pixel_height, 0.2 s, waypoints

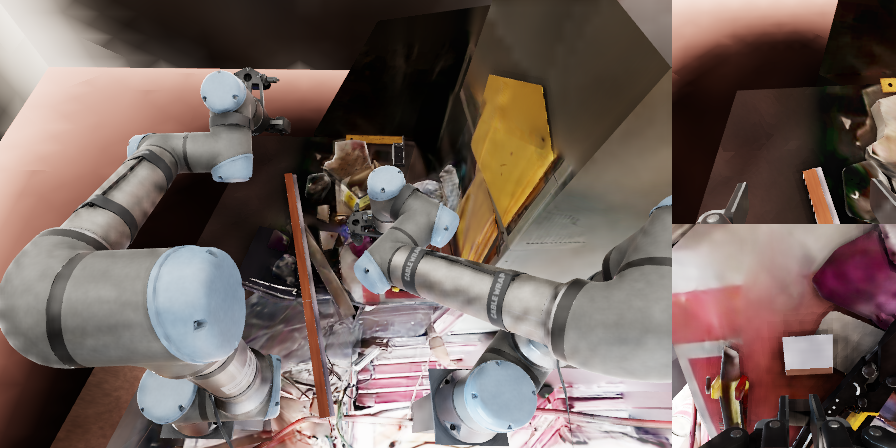R 150 896 436, 17 98 -5, 6 4 100, 17. L -187 709 706, 6 85 52, 100 -3 -7, 87. Camera 960, 0 86 51, 100 0 0

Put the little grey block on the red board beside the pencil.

R432255060500500500483 L266132251500500500501
